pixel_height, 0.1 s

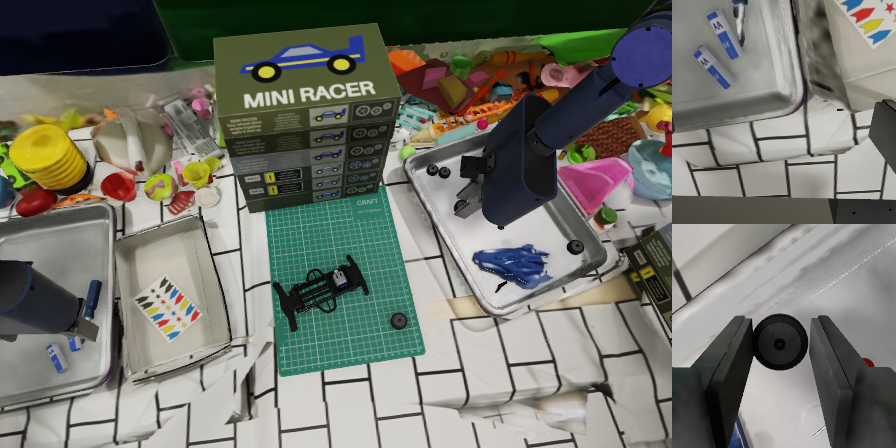R 218 551 323, -24 97 5, 22 0 97, 25. L -337 508 109, 0 100 -1, 100 0 1, 90. Camera 623, 2 89 46, 100 -2 0

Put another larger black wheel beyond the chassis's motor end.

R461197103501498500489 L047332117
